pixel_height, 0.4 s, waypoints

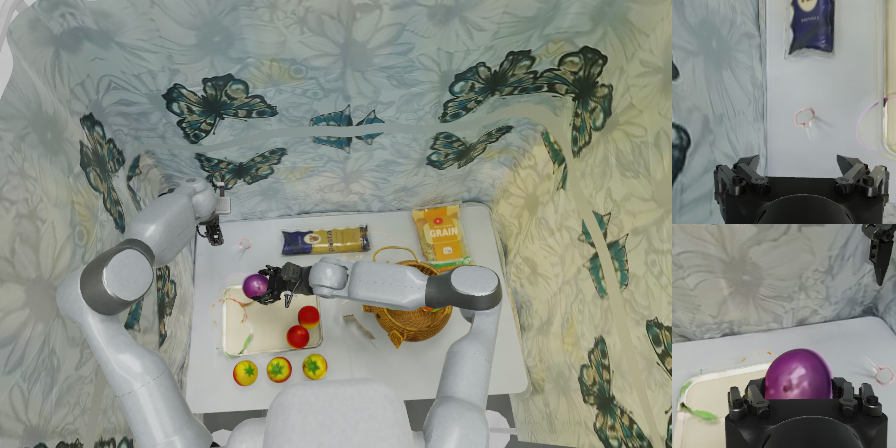R -267 1254 361, -75 66 10, 12 -2 99, 67. L -359 1183 523, -2 98 21, 7 21 -98, 89. Camera 1386, -2 91 41, 100 2 0

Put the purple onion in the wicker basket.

R303283180512451482460 L222226203500500500501
